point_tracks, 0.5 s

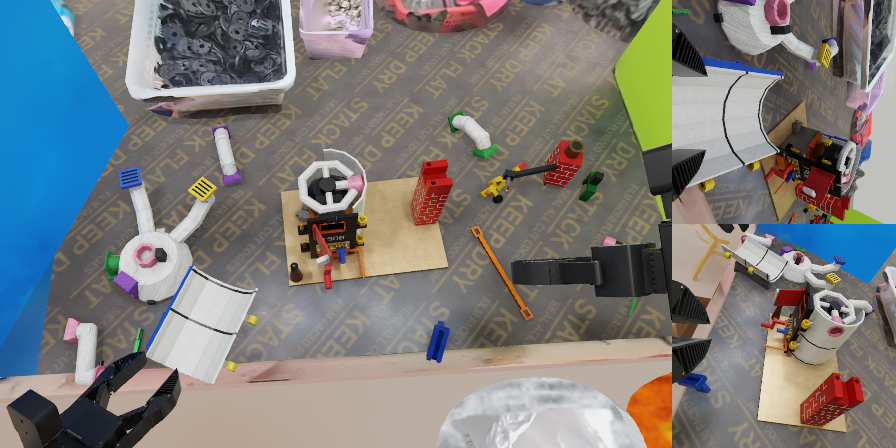R 235 60 635, -68 9 73, 73 -3 68, 12. L -258 211 741, 46 -51 73, 89 30 -35, 60. Camera 873, 0 -42 -91
0: (627.7, 268.8, 0.548)
1: (516.6, 272.8, 0.624)
2: (528.8, 270.4, 0.646)
10: (93.2, 434.1, 0.653)
11: (181.0, 379.0, 0.727)
12: (139.1, 357.1, 0.755)

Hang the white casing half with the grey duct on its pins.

0: (689.2, 309.8, 0.527)
1: (563.1, 304.3, 0.591)
2: (571.1, 302.1, 0.616)
10: (116.8, 451.7, 0.692)
11: (193.2, 390.0, 0.764)
12: (149.8, 369.6, 0.784)
